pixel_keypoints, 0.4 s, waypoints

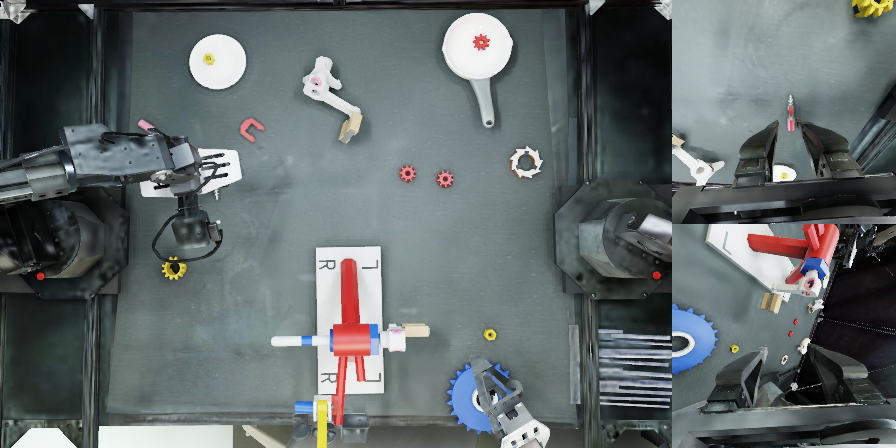R 201 205 652, -39 -63 68, -35 -58 -74, 60. L -210 -79 795, 4 5 100, -98 17 3, 27. Camera 832, -1 -6 -100

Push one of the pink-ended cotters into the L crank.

R702842500647735502640703497 L354417530365438525388433526
